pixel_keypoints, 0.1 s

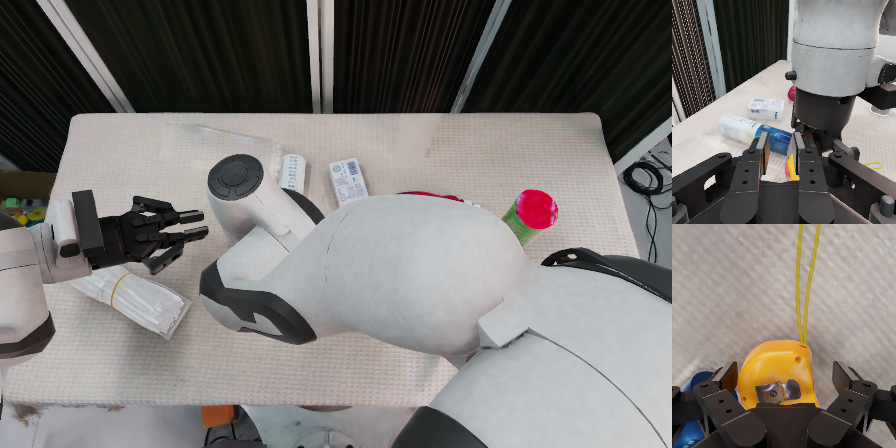R -128 68 843, -2 38 92, -75 61 -27, 85. L -230 2 730, 88 -20 43, 37 85 -37, 22. Camera 834, 1 -37 -93

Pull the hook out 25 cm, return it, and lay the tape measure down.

R424522500456528501411584500 L278525500362518500356486500
